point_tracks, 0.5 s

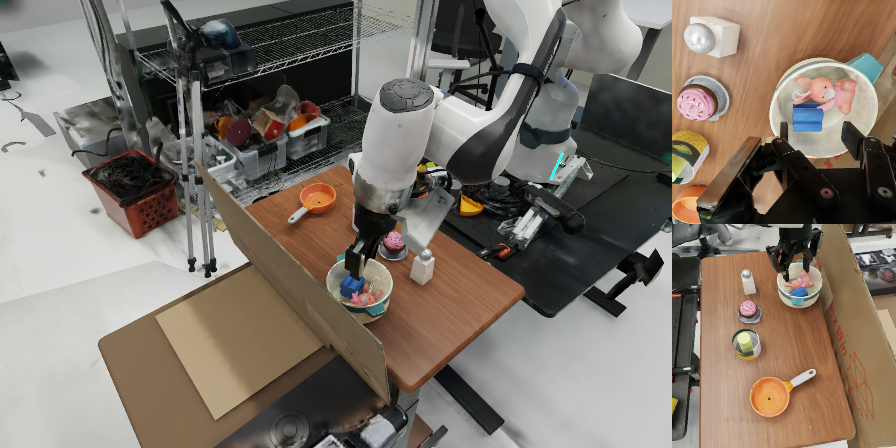R 51 74 770, -11 70 71, -49 58 -65, 58. Camera 655, 0 -75 -66
0: (375.1, 218.0, 0.686)
1: (372.8, 250.8, 0.796)
2: (353.7, 278.0, 0.745)

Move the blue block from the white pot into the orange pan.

0: (369.2, 231.1, 0.709)
1: (366.7, 262.4, 0.817)
2: (348.9, 287.0, 0.770)
